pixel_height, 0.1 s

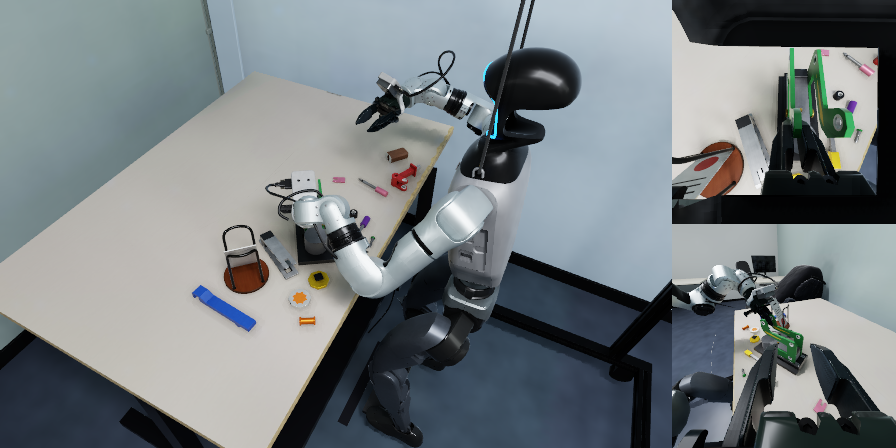R 73 619 911, -74 17 -65, -66 0 75, 36. L -63 723 721, -8 70 71, 99 0 11, 6. Camera 843, 0 73 69, 100 -1 0

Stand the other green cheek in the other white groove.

R365125224500500500500 L306214119499500500494
